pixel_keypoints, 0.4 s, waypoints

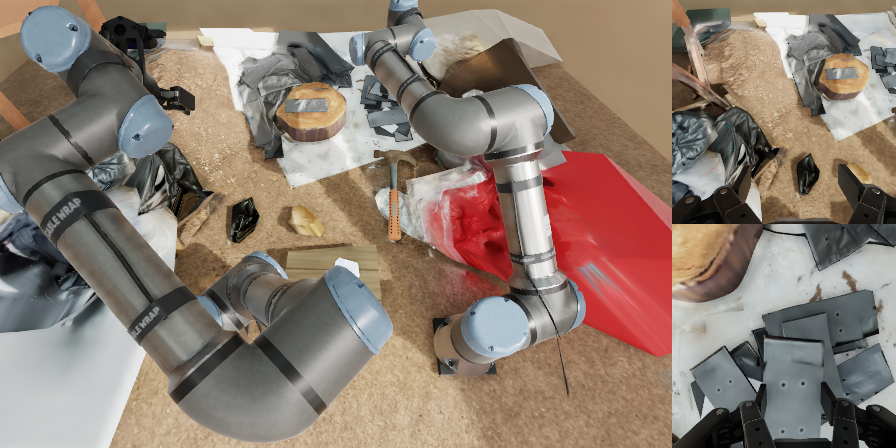R 173 -450 1316, -2 47 88, 37 -81 45, 57. L -339 -227 781, 0 -1 100, 100 1 0, 88. Camera 1002, 2 -48 -88

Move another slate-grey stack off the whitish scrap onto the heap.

R552256536547308536548289531
